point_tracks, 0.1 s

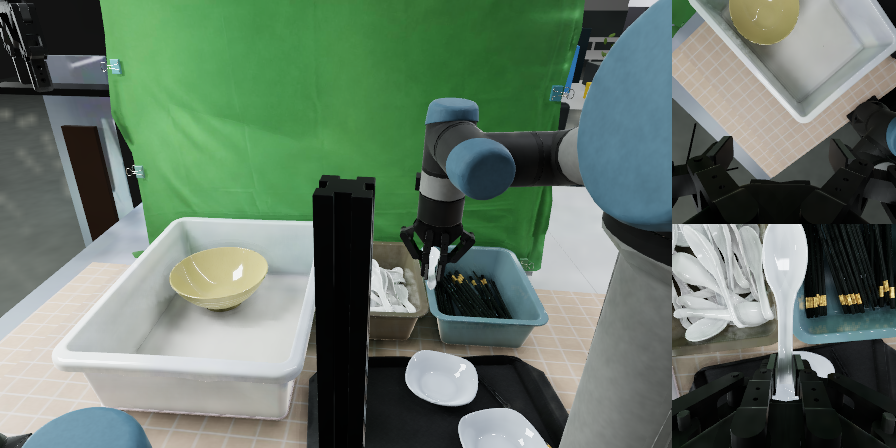R 177 83 810, 0 88 48, 98 9 -17, 14. L -418 -197 617, 2 90 44, 67 32 -67, 85. Camera 630, 0 -90 -44
0: (440.1, 210.8, 0.752)
1: (423.3, 268.4, 0.813)
2: (442.3, 270.4, 0.807)
10: (5.8, -15.4, 0.564)
11: (44.6, 86.9, 0.582)
12: (27.8, 78.8, 0.652)

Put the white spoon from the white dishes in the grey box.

0: (412.4, 221.2, 0.859)
1: (402.9, 271.5, 0.920)
2: (412.7, 271.9, 0.918)
10: (5.9, -15.3, 0.564)
11: (44.7, 87.0, 0.582)
12: (27.9, 78.8, 0.652)
